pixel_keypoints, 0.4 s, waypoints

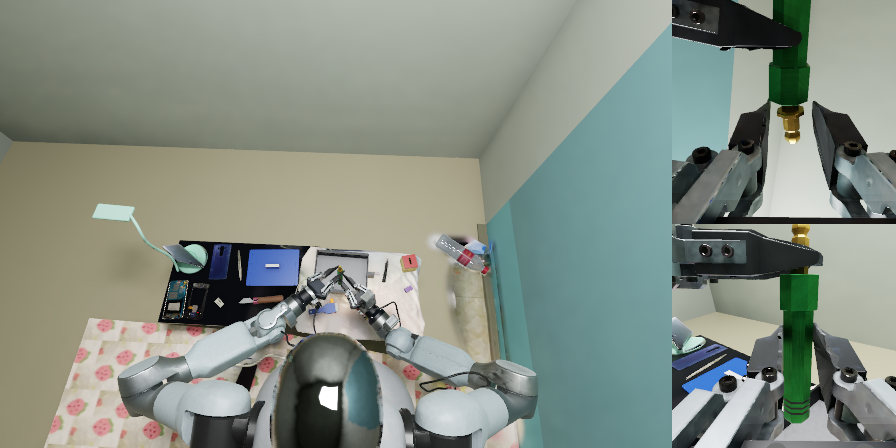R 19 187 1204, -65 -71 27, 75 -54 39, 18. L 13 159 1172, 74 -54 39, -67 -61 43, 25. Camera 1376, -1 -43 -90

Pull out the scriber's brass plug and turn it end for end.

R528617500503581503507576497 L477599490498559492509575488
